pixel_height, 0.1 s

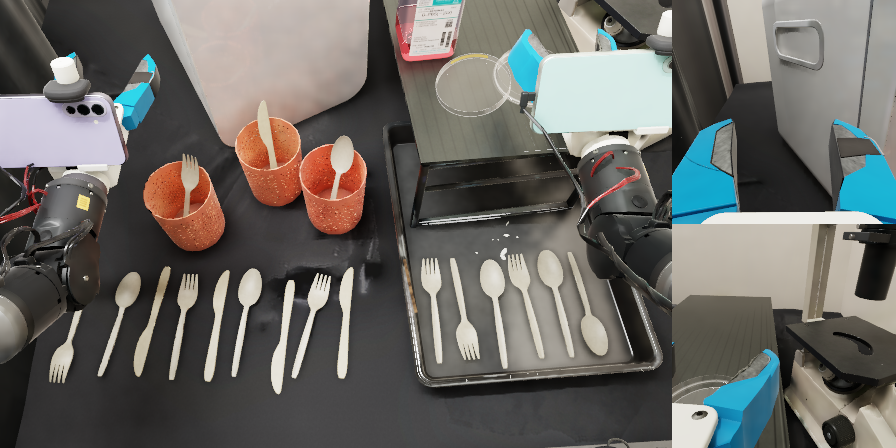R 263 477 497, 5 11 99, 100 2 -6, 76. L -289 484 483, -5 13 99, 99 10 4, 78. Camera 715, -2 89 46, 100 3 0

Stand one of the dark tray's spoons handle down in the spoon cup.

R582084226477504507468 L134078231475505482458
